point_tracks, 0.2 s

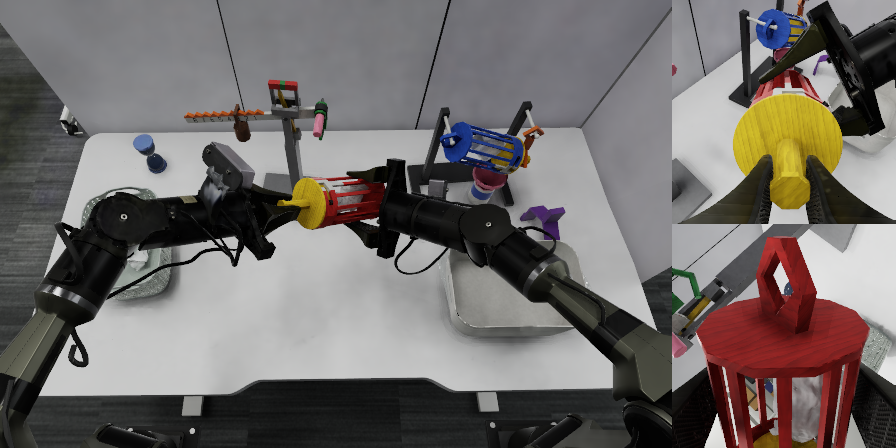R 30 -39 693, -72 -25 65, -8 96 28, 71. L -67 -23 613, 76 -12 64, 53 70 -49, 17. Camera 857, 0 -46 -89
0: (419.9, 217.3, 0.615)
1: (357.7, 170.2, 0.681)
2: (352.5, 227.1, 0.706)
10: (205.0, 216.5, 0.536)
11: (293.9, 216.5, 0.604)
12: (281.1, 198.2, 0.622)

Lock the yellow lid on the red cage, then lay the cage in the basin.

0: (421.0, 216.5, 0.615)
1: (357.8, 182.1, 0.686)
2: (354.6, 213.7, 0.700)
10: (204.2, 216.8, 0.534)
11: (290.1, 212.5, 0.607)
12: (283.4, 202.1, 0.616)
